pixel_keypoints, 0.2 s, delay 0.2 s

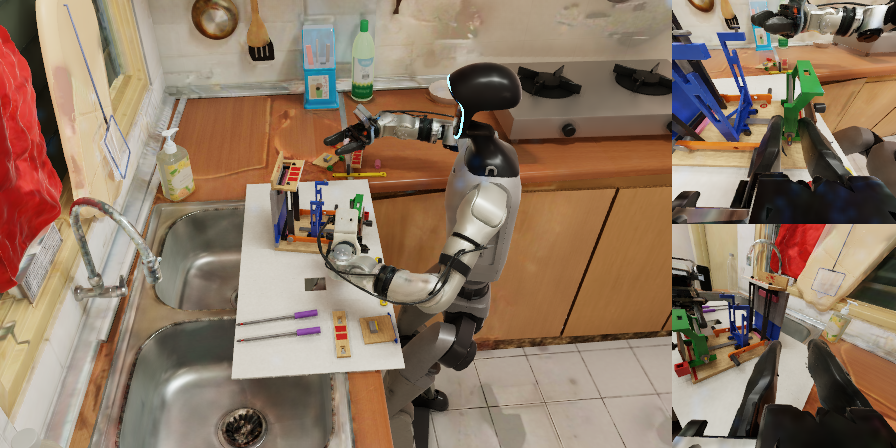R -4 -193 1452, -80 42 -43, -60 -63 49, 28. L 28 12 1312, 11 -41 91, 99 7 -9, 15. Camera 919, 0 -77 -64

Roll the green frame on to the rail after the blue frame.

R535362500505396499492378501 L508543498517510500508509499
